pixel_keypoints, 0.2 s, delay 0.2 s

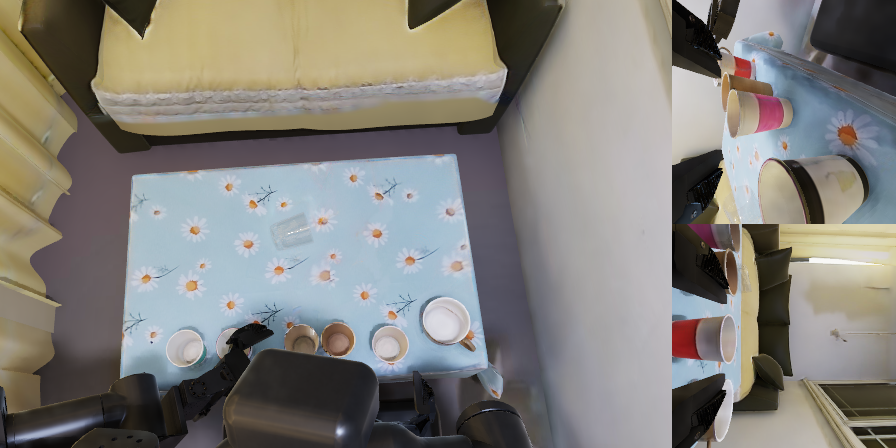R 117 297 1161, -6 -98 17, 100 -6 2, 82. L -101 261 1166, 65 -20 74, -56 -78 29, 82. Camera 1298, -1 -33 -94

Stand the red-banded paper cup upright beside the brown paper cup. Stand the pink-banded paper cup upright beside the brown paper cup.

done
